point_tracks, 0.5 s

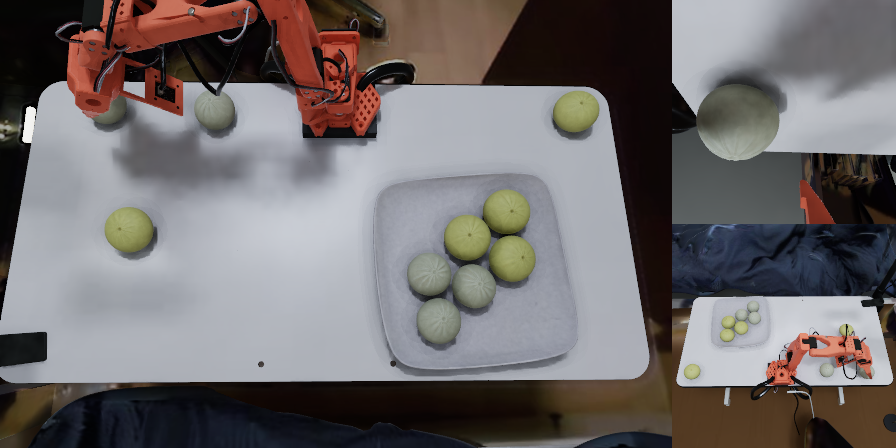R -292 -150 502, -53 23 82, 5 97 -24, 67. Camera 531, 2 -23 -97
0: (98.6, 39.2, 0.404)
1: (94.9, 66.8, 0.513)
2: (88.7, 131.7, 0.492)

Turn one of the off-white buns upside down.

0: (100.0, 38.4, 0.407)
1: (96.6, 64.9, 0.516)
2: (88.3, 130.0, 0.494)
